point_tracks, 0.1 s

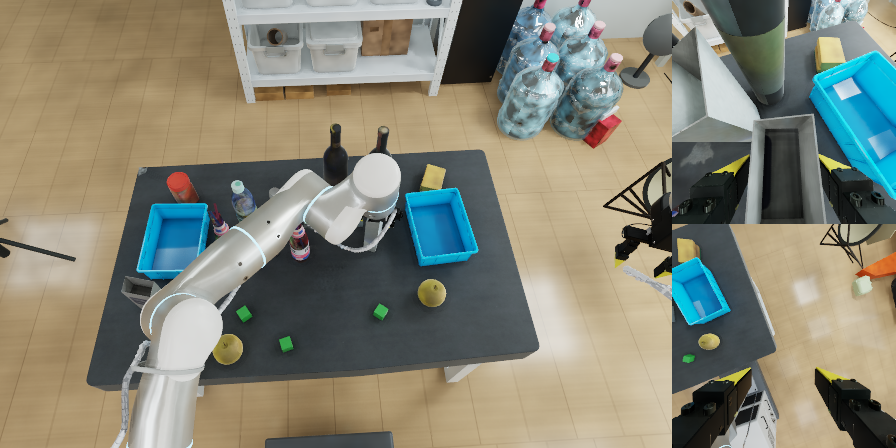R 602 85 872, 0 50 87, 95 26 -15, 69. L 113 -11 1248, 10 19 98, 96 25 -14, 66. Camera 1204, 0 -50 -87
0: (677.5, 238.1, 0.768)
1: (613.3, 260.4, 0.878)
2: (660.3, 272.6, 0.865)
10: (374.9, 211.3, 1.130)
11: (389.9, 223.9, 1.242)
12: (360.9, 216.5, 1.254)

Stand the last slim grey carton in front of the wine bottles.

0: (677.6, 238.0, 0.768)
1: (613.3, 260.2, 0.878)
2: (660.5, 272.5, 0.865)
10: (376.1, 206.3, 1.110)
11: (391.7, 219.8, 1.221)
12: (361.3, 212.1, 1.233)
